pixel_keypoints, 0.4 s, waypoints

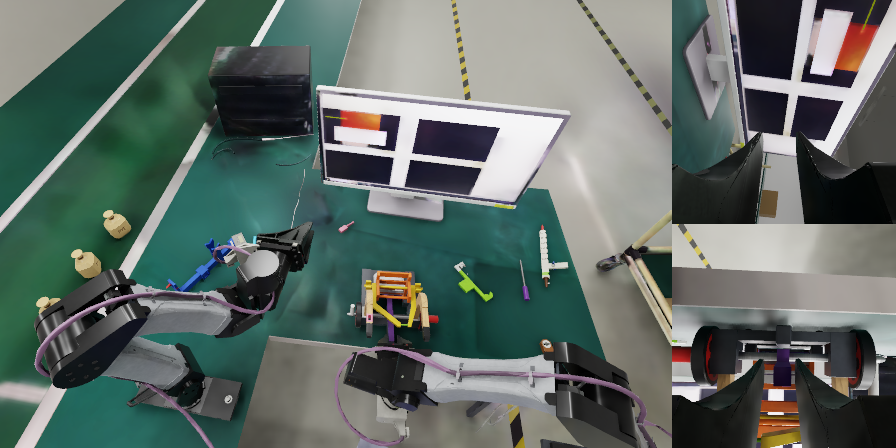R 126 264 840, 6 6 100, -100 -4 6, 23. L -66 14 830, 21 -72 66, -7 -68 -73, 24. Camera 869, 0 -61 -79

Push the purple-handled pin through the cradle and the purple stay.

R579744410579715424555707423 L455575500469501503472518497
